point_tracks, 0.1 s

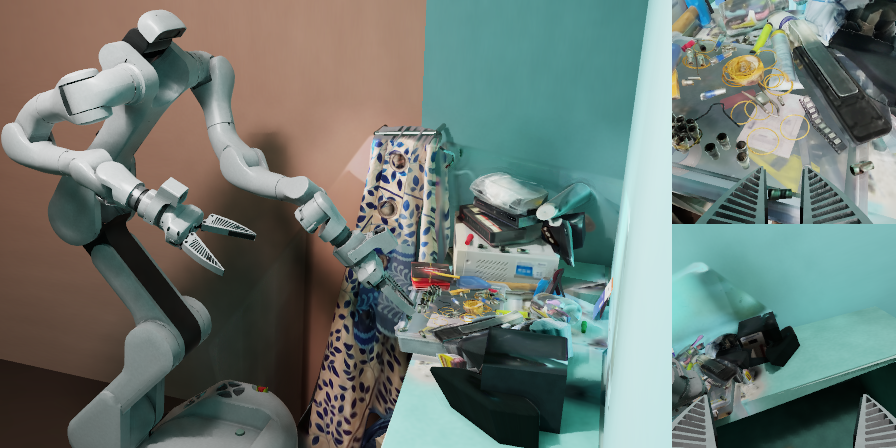R -219 63 1624, 87 47 -16, -43 55 -71, 119. L 180 203 1832, 67 70 25, -1 35 -94, 30. Camera 916, 0 -94 -34
0: (190.4, 227.0, 1.644)
1: (252.4, 234.8, 1.673)
2: (219.0, 271.7, 1.575)
10: (376.9, 273.3, 1.801)
11: (409.6, 310.9, 1.809)
12: (407.9, 301.8, 1.855)

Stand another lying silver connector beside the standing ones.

10: (376.8, 269.7, 1.815)
11: (407.3, 309.6, 1.812)
12: (409.1, 300.2, 1.858)
